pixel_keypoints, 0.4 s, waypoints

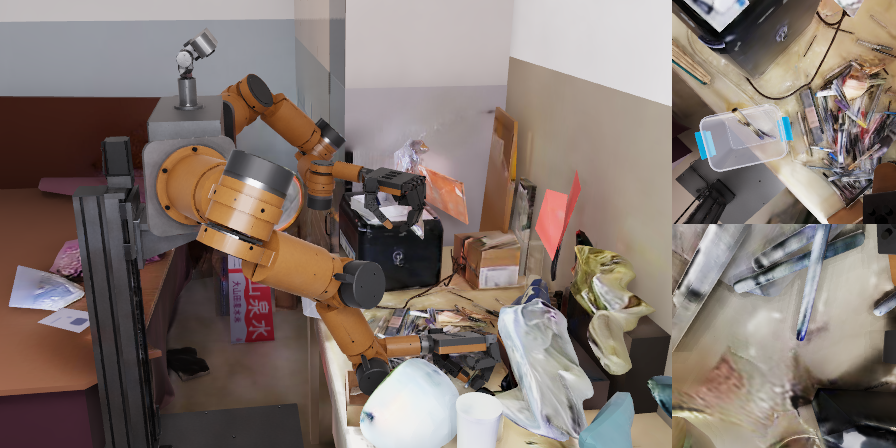R 353 400 1755, 16 96 21, -88 4 48, 10, tips -98 -84 138, -85 -96 136, -53 -103 134, -37 -90 43, -19 -109 34. L 178 9 1962, -6 99 8, 99 5 16, 31, tips -98 79 145, -91 110 149, -67 125 144, -37 90 42, -18 109 36. Camera 984, 0 -94 -34

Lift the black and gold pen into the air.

R633668499642734501634733499i500500500m499499500r500500500l500500500 L565441500570505500556504500t499500500i500500500m500501500r500500500l500500500
